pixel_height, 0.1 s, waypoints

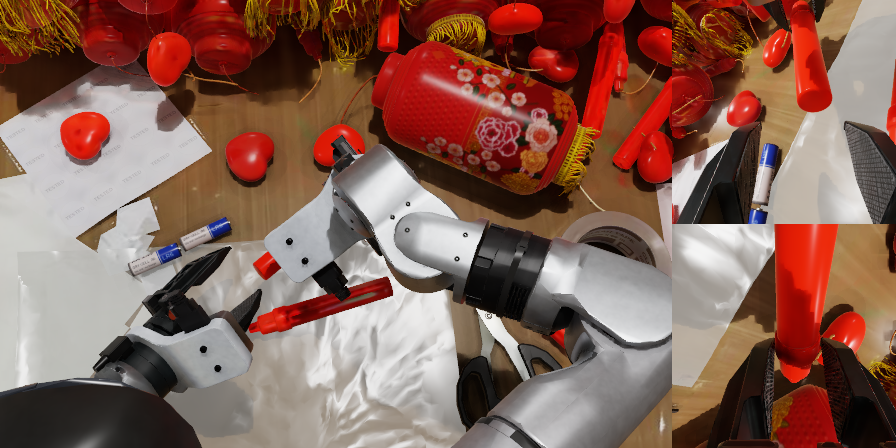R 8 705 262, -12 93 35, -62 -34 70, 25. L -90 698 183, 55 36 76, 49 60 -64, 45. Camera 751, -1 95 32, 100 1 0

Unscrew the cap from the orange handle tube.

R357197046501483496475 L213276071491501488499
